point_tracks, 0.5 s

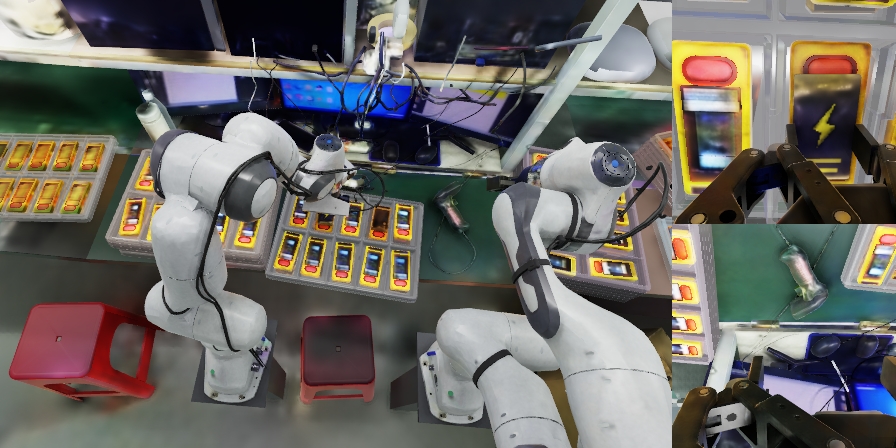R 415 -83 911, 1 2 100, -100 -6 1, 88. L -30 -42 1270, -3 48 87, -99 -13 4, 47. Camera 1152, 2 -47 -88
0: (536.0, 183.0, 0.791)
1: (533.2, 190.6, 0.910)
2: (487.5, 187.8, 0.911)
10: (327.2, 191.1, 1.165)
11: (317.1, 210.0, 1.271)
12: (336.9, 212.5, 1.269)

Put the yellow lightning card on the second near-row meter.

10: (320.9, 203.8, 1.106)
11: (312.6, 221.8, 1.214)
12: (330.3, 224.7, 1.210)
